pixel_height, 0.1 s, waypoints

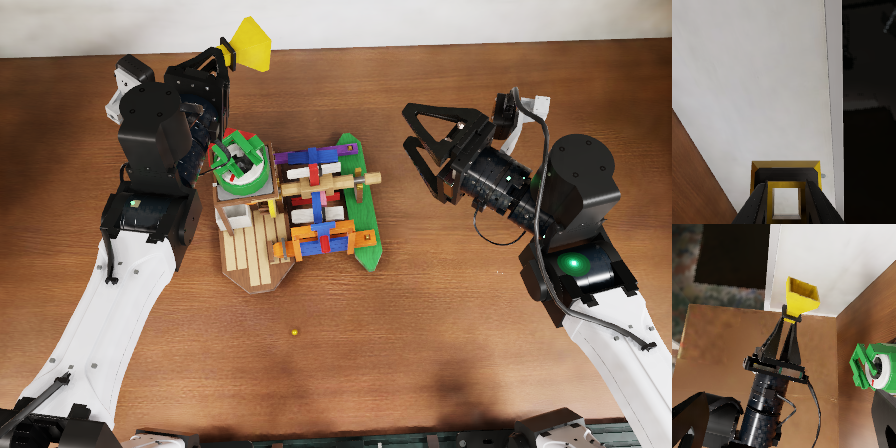R 89 548 336, -79 8 61, 15 99 7, 76. L -150 573 451, 15 18 97, 17 -97 16, 18. Camera 914, 0 93 37, 100 0 0

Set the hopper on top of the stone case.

R413130363498499500499 L268071361513525482482
